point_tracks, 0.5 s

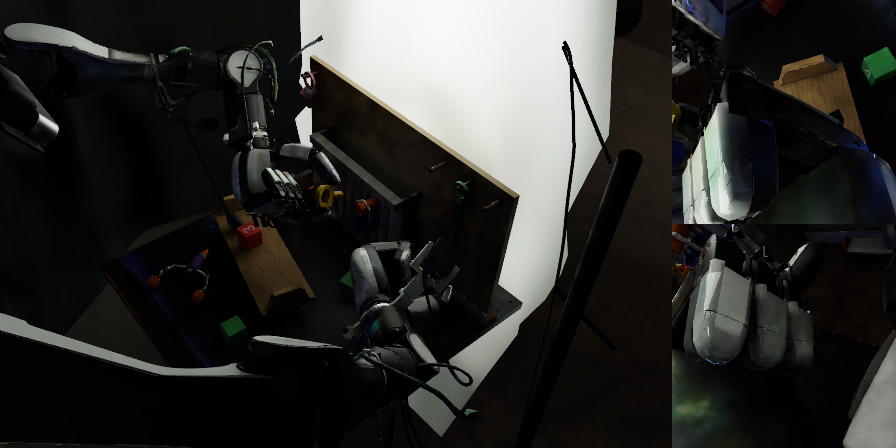R 136 81 946, 61 20 77, 58 55 -60, 43, tips 36 105 66, 38 36 73, 24 73 2, 39 70 -12, 51 69 -27. L -13 -43 955, 96 27 -9, -27 96 6, 30, tips 11 -102 87, 10 -46 88, 14 -77 23, 30 -77 13, 48 -76 3. Camera 775, 0 -75 -67
0: (383.2, 266.7, 0.854)
1: (414.1, 266.0, 0.965)
2: (442.7, 291.7, 0.927)
3: (0.036, 0.105, 0.066)
4: (0.038, 0.036, 0.073)
5: (0.024, 0.073, 0.002)
6: (0.039, 0.070, -0.012)
7: (0.051, 0.069, -0.027)
10: (250.9, 173.7, 0.966)
11: (322.5, 211.5, 0.956)
12: (331.7, 178.9, 0.954)
13: (0.011, -0.102, 0.087)
14: (0.010, -0.046, 0.088)
15: (0.014, -0.077, 0.023)
16: (0.030, -0.077, 0.013)
17: (0.048, -0.076, 0.003)

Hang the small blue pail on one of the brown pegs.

0: (383.3, 266.8, 0.854)
1: (413.0, 265.0, 0.967)
2: (444.1, 292.9, 0.926)
3: (0.037, 0.104, 0.066)
10: (246.5, 162.6, 0.945)
11: (326.0, 181.5, 0.949)
12: (327.8, 169.0, 0.955)
13: (0.011, -0.103, 0.087)
